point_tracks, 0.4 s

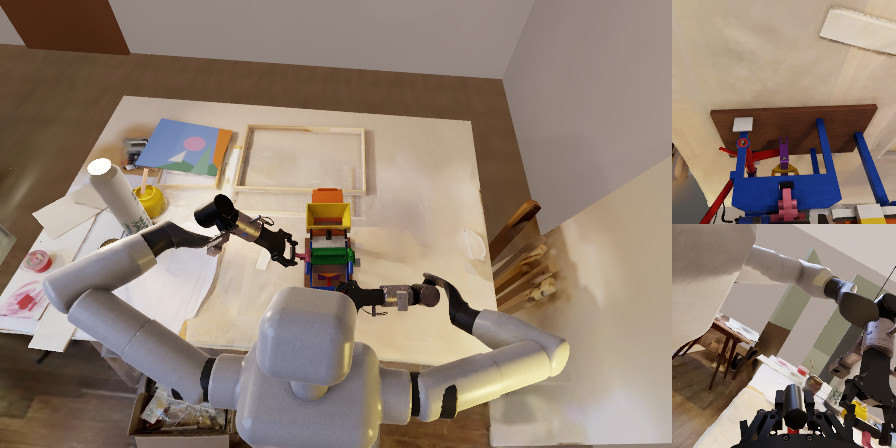R -9 187 1030, -96 -2 -29, -1 -100 9, 19. L -121 78 1121, 62 42 66, -3 -83 56, 56. Camera 1152, 3 -57 -82
0: (376.6, 296.8, 1.064)
1: (332.3, 306.3, 1.028)
2: (332.2, 290.7, 1.031)
10: (259.0, 234.7, 1.042)
11: (292.2, 240.6, 1.142)
12: (291.4, 264.7, 1.099)

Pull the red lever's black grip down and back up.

0: (376.3, 295.9, 1.064)
1: (332.0, 303.0, 1.029)
2: (331.9, 292.3, 1.031)
10: (259.0, 234.6, 1.042)
11: (292.2, 240.5, 1.142)
12: (291.4, 264.7, 1.099)
